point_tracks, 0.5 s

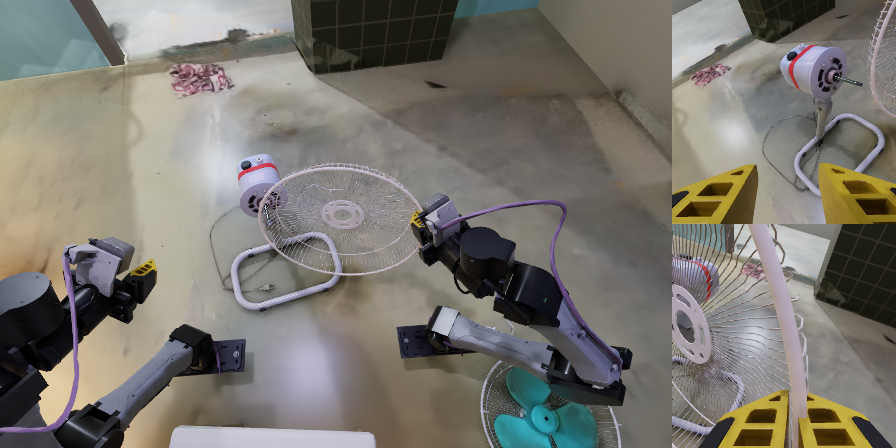R 163 -14 684, -44 -61 66, 83 -55 5, 2. L -331 62 582, 24 -55 80, 91 42 1, 35. Camera 1088, -1 -49 -87
0: (460.5, 258.0, 0.604)
1: (414.5, 220.1, 0.683)
2: (423.8, 213.9, 0.684)
10: (77.7, 315.5, 0.486)
11: (152.8, 267.9, 0.582)
12: (122.8, 254.2, 0.581)

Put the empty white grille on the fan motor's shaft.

0: (403.5, 237.9, 0.590)
1: (351.0, 217.6, 0.666)
2: (356.5, 208.8, 0.668)
10: (77.7, 315.3, 0.486)
11: (152.6, 267.7, 0.582)
12: (123.1, 254.3, 0.582)
